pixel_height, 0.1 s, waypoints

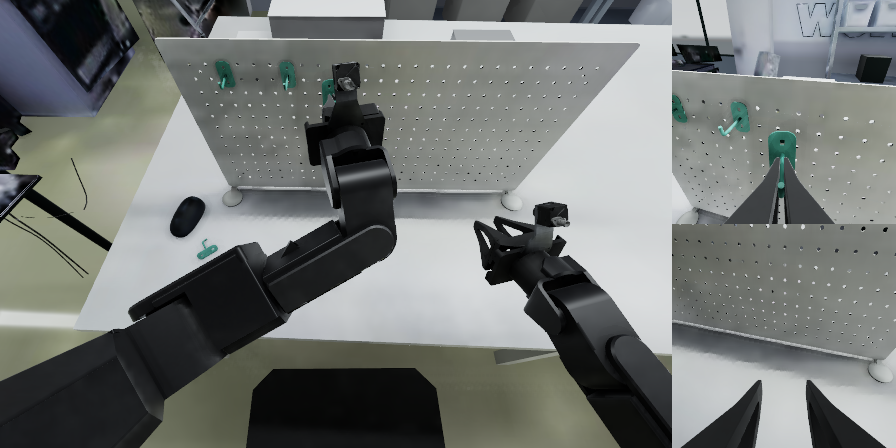R 253 430 247, -22 35 91, 97 1 23, 34. L -6 293 379, -21 7 98, 98 -1 21, 3. Base. Camera 622, 0 86 50, 100 0 0

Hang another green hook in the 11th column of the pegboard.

R489226191501500501499 L346095324500500500497 B500500500
